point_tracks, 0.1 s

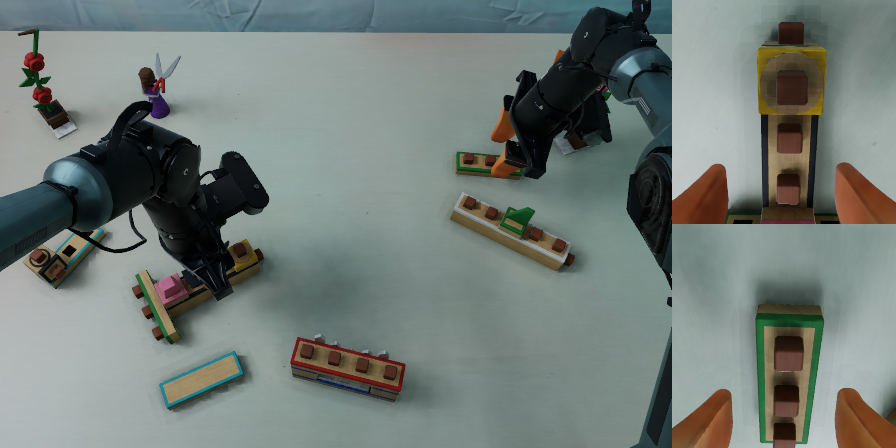R 238 -103 818, -27 44 86, -9 87 -48, 53. L -161 43 699, -1 46 89, 53 76 -38, 54. Camera 706, 2 -48 -88
0: (553.8, 99.1, 0.715)
1: (502.1, 131.2, 0.835)
2: (504.5, 172.7, 0.800)
10: (181.3, 212.8, 0.592)
11: (217.5, 283.8, 0.685)
12: (190.7, 236.3, 0.713)

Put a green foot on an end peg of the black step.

0: (547.7, 105.0, 0.724)
1: (497.6, 136.0, 0.844)
2: (499.4, 177.6, 0.809)
10: (187.3, 223.5, 0.610)
11: (219.9, 293.2, 0.701)
12: (194.4, 247.1, 0.730)
